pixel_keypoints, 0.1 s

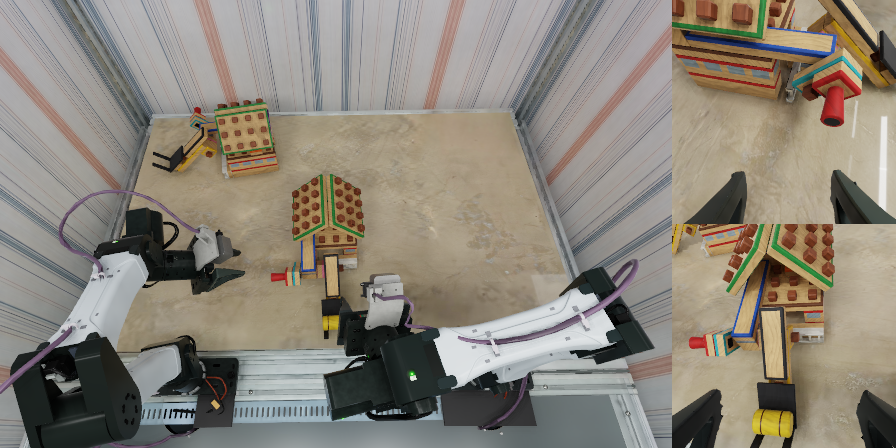R 46 136 650, -22 -44 87, 97 -4 23, 69. L -207 83 781, 79 4 61, 30 84 -45, 44. Camera 845, -1 -49 -87

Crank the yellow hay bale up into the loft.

R569692472512609453563600467 L349570509411588506409547490
